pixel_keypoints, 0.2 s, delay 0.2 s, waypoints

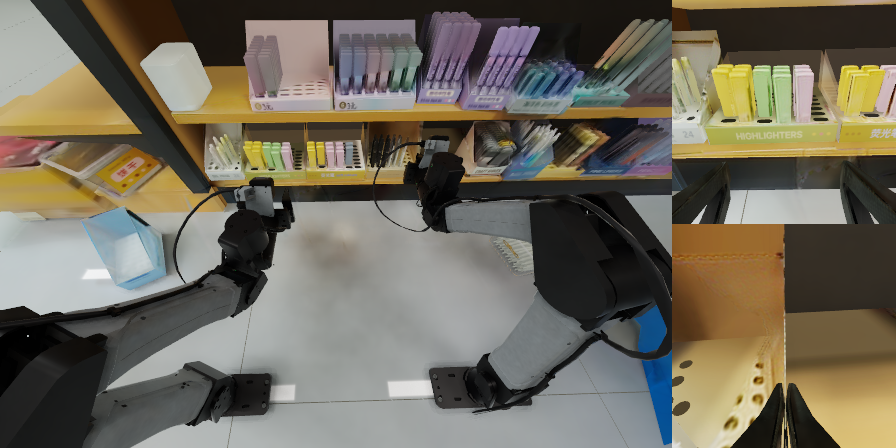R 245 -196 627, 8 -75 66, 100 6 -5, 4. L -158 -76 521, -3 -79 61, 100 -2 3, 70. Camera 468, 0 -55 -84

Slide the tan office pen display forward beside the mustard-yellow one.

R591438498577400497590401497 L428514500455454500416454499
